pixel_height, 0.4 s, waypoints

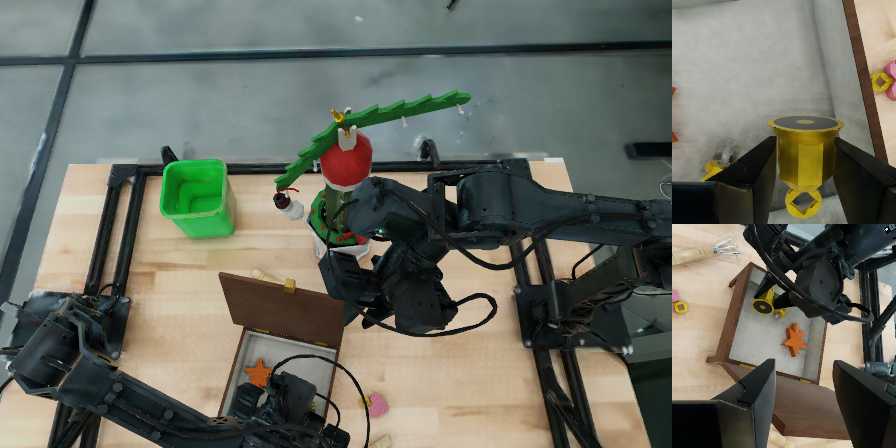R 37 550 103, -49 73 -48, -83 -56 -1, 31. L -46 745 -14, 26 92 29, 90 -12 -41, 26. Camera 843, 1 91 41, 100 -1 0

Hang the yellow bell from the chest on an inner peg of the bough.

R358319293500500500501 L302411117500500500487
